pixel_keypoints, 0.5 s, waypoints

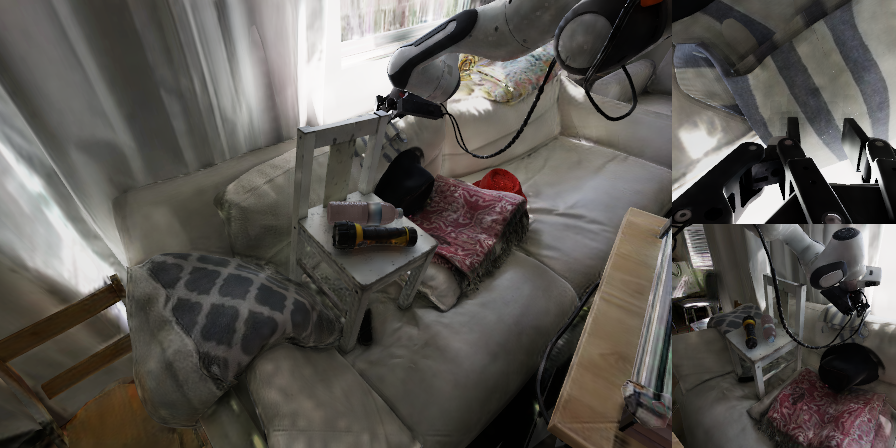R 153 -344 1098, -39 36 85, -91 -1 -41, 33. Camera 892, -4 -74 -67

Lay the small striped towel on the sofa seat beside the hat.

R566307499548345494543344506
